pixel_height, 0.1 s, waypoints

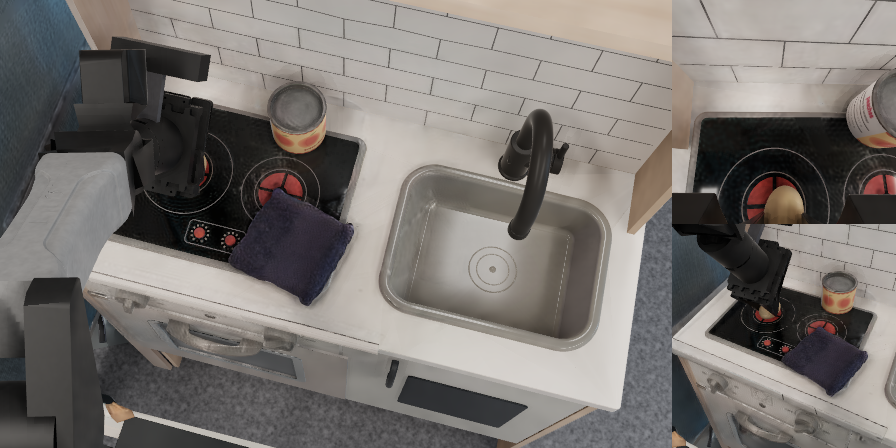R -168 849 381, 21 82 53, 96 -7 -27, 27. Camera 874, 0 94 35, 100 0 0

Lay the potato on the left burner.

R182169028501501499490
